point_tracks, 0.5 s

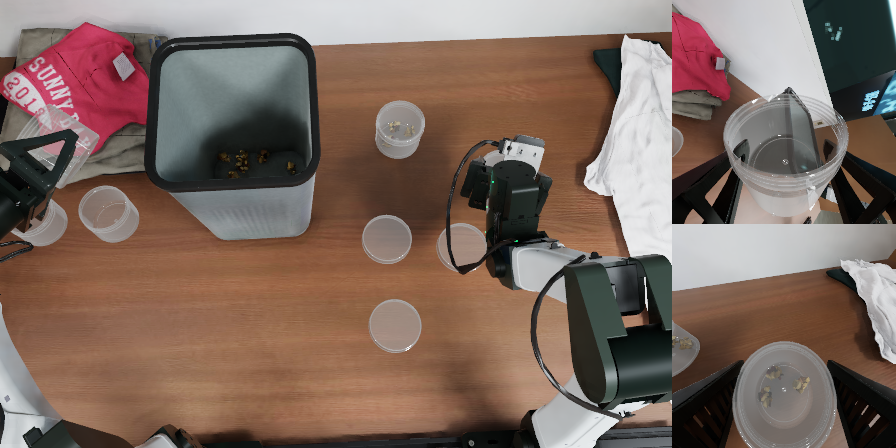R 282 -93 952, 22 -59 77, 97 23 -9, 83. L -330 -84 681, 47 -69 55, 51 -30 -81, 79. Camera 922, 0 -36 -93
0: (505.6, 209.6, 0.859)
1: (474.0, 161.6, 0.957)
2: (535.4, 175.3, 0.947)
10: (-20.9, 222.5, 0.616)
11: (65.9, 136.0, 0.641)
12: (56.3, 169.0, 0.721)

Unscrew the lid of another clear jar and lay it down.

0: (513.9, 201.8, 0.816)
1: (493.3, 156.2, 0.914)
2: (532.5, 164.9, 0.907)
10: (6.9, 301.1, 0.737)
11: (67.7, 226.5, 0.794)
12: (38.1, 228.5, 0.818)
